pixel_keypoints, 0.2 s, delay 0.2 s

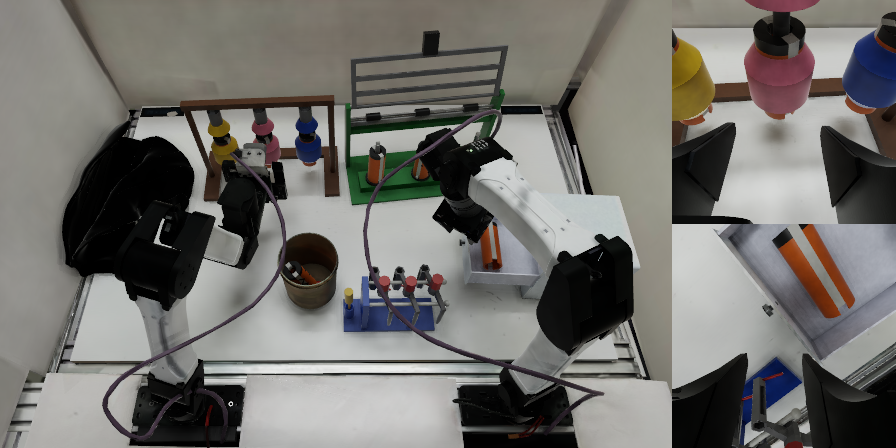R 246 13 923, 38 24 89, 75 48 -45, 44. L -165 -122 1074, 7 -80 59, 100 4 -6, 73. Camera 954, -2 -52 -85

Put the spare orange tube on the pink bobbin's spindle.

R642465471615491474652507486 L418482500449421500405418500
